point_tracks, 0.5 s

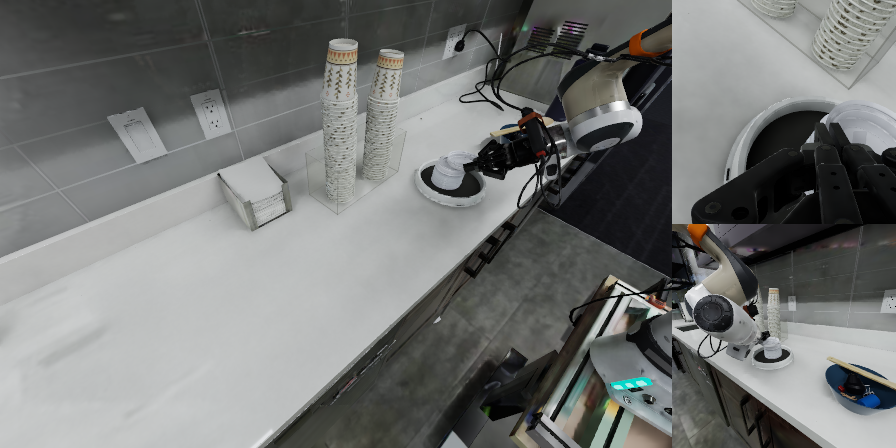R 389 -166 790, -84 20 51, 6 -90 44, 4. Camera 579, 0 -68 -74
0: (517.1, 153.9, 0.729)
1: (469.5, 170.7, 0.785)
2: (468.1, 164.0, 0.796)

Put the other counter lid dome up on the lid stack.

0: (514.5, 154.3, 0.736)
1: (467.5, 172.0, 0.793)
2: (466.0, 162.4, 0.807)
